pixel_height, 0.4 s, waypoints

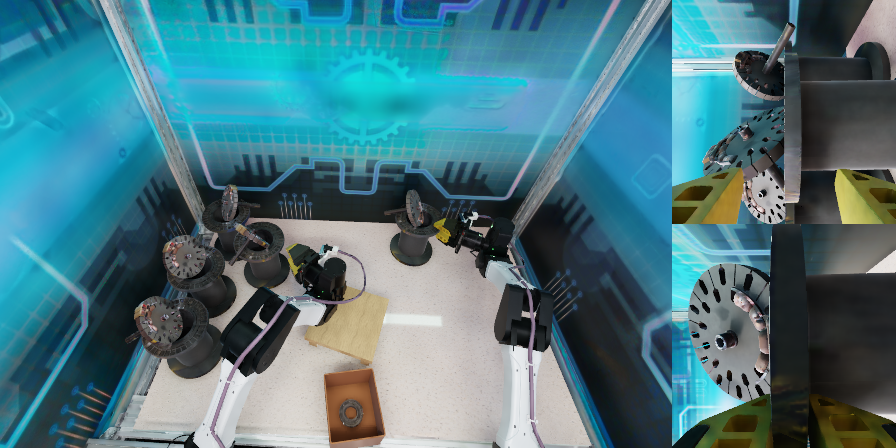R 330 738 675, -88 0 47, 0 100 0, 13. L -124 734 557, -74 0 67, -1 100 -1, 50. Camera 895, 1 73 68, 100 -1 0

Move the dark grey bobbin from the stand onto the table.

R439229150496504500528 L289255160500498500501
